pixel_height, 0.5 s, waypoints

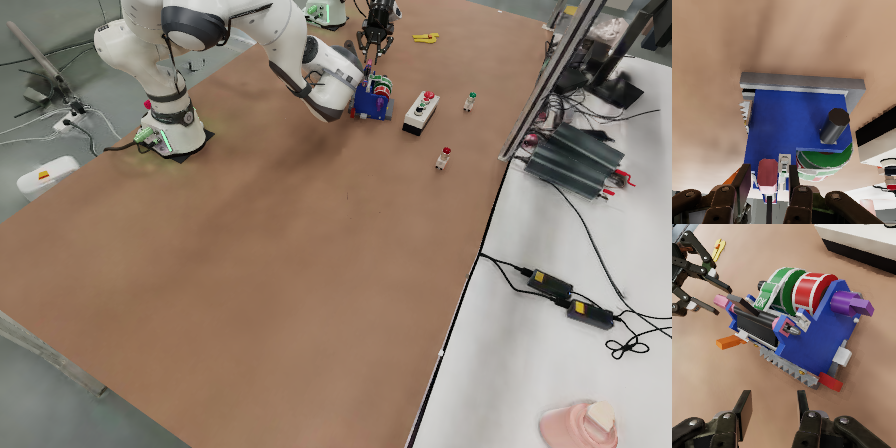R 75 723 1129, 35 68 64, 36 53 -77, 42. L 175 717 1293, -13 65 -75, 99 3 -15, 35. Camera 863, 5 80 60, 100 -6 0

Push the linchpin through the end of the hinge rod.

R344086139501500501499 L382045163524498501499
